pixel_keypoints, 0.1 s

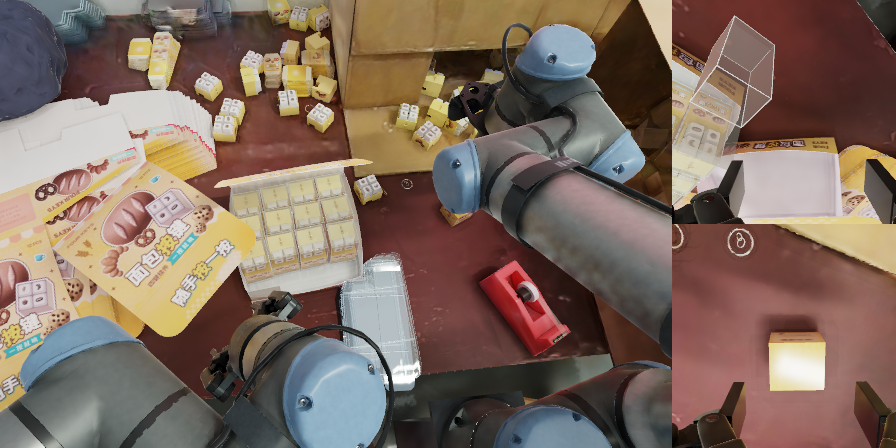R 244 -66 757, -4 42 90, 87 -43 24, 67. L -135 149 573, -44 8 89, -61 71 -36, 73. Camera 747, 5 -42 -90

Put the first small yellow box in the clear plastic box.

R659388500615460501651433499 L450752548400711551454660532
